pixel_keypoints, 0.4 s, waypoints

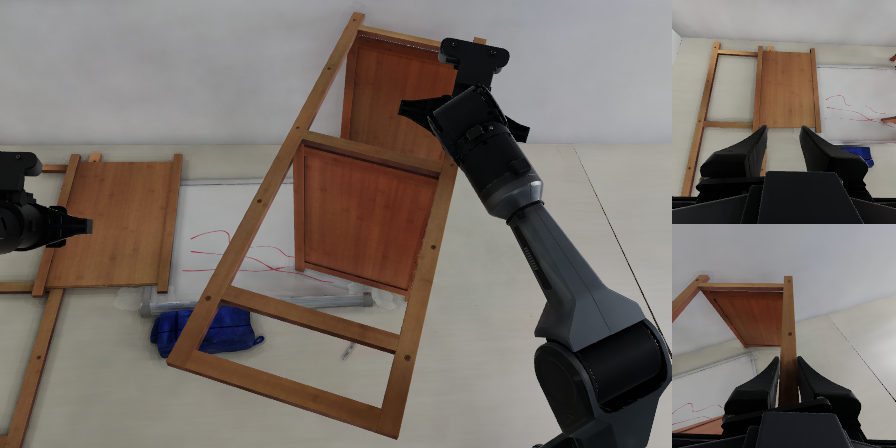R 176 -147 754, 20 -19 96, 96 25 -15, 21. L -411 4 765, -10 4 99, 100 1 10, 42. Camera 860, 8 -60 -80

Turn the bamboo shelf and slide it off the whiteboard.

R702347478702344471716354471 L171499500239505500190504500
